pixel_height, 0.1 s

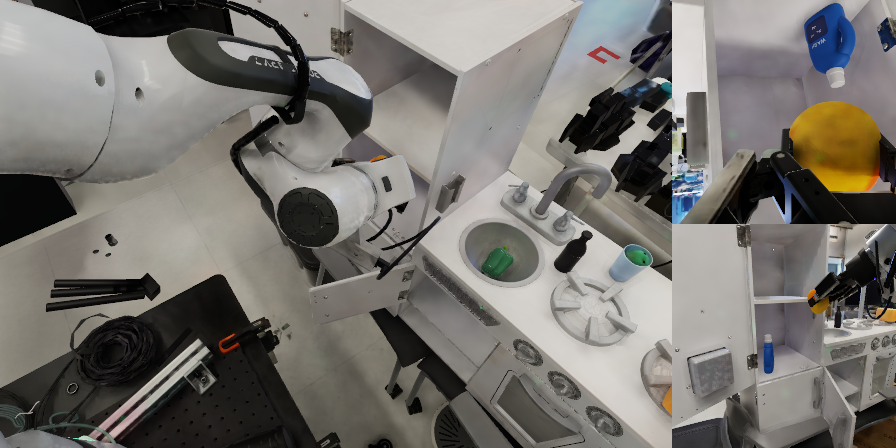R 82 578 533, 33 60 73, -86 -13 49, 57. Camera 987, 0 80 60, 100 0 0

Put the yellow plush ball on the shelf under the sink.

R380201377501497502459
